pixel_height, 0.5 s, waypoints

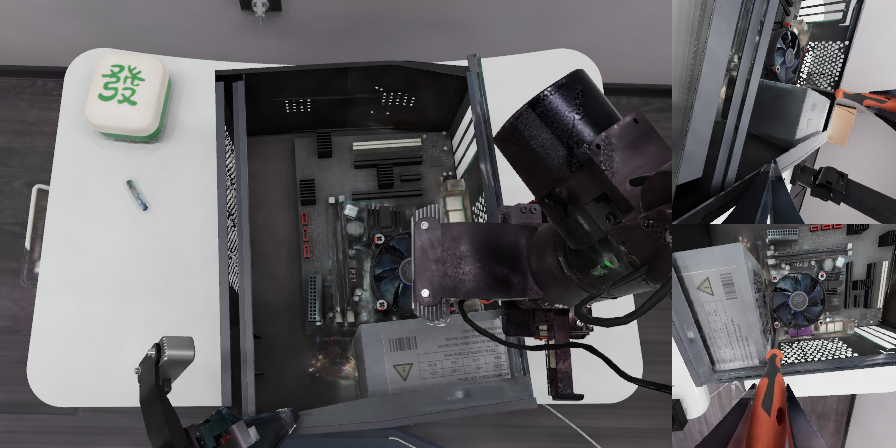R 148 471 81, -9 100 2, 3 -2 100, 22. L -37 526 -27, 73 55 41, 47 -84 28, 0. Camera 706, 1 96 27, 100 -1 0

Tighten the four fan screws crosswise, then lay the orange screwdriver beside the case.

R506286234500499500478 L274423160497500509500
